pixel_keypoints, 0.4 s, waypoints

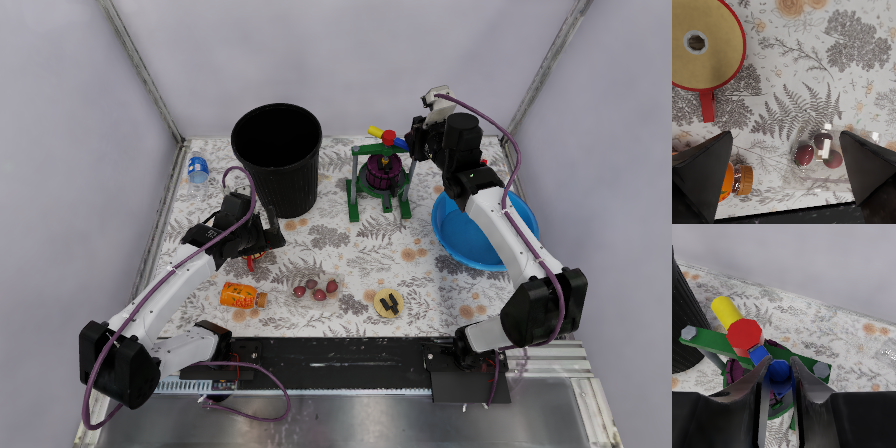R 178 -210 855, -35 -66 66, 93 -30 19, 17. L -181 49 919, 16 -9 98, 95 -24 -18, 88. Camera 961, -1 -51 -86

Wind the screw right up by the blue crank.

R598380531568345531576341527 L411540500
